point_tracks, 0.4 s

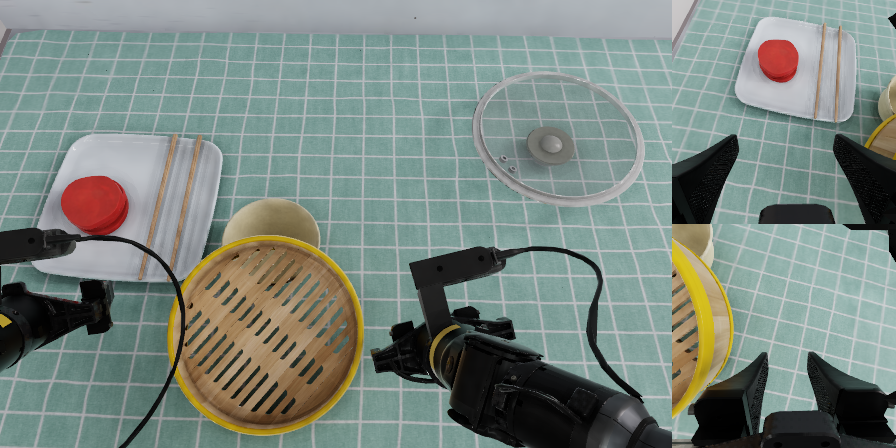R 105 119 619, -4 -3 100, 97 -23 3, 41. L -311 83 604, -4 -16 99, 99 -13 2, 100. Camera 683, 0 -48 -88
0: (454.4, 356.6, 0.499)
1: (401.8, 334.5, 0.618)
2: (453.5, 321.8, 0.620)
10: (-3.9, 337.1, 0.486)
11: (111.5, 290.8, 0.606)
12: (4.2, 304.9, 0.603)

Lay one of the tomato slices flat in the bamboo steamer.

0: (507.0, 318.1, 0.525)
1: (440.8, 305.9, 0.641)
2: (486.5, 283.8, 0.646)
10: (1.4, 269.2, 0.517)
11: (116.6, 260.2, 0.636)
12: (16.1, 258.5, 0.638)
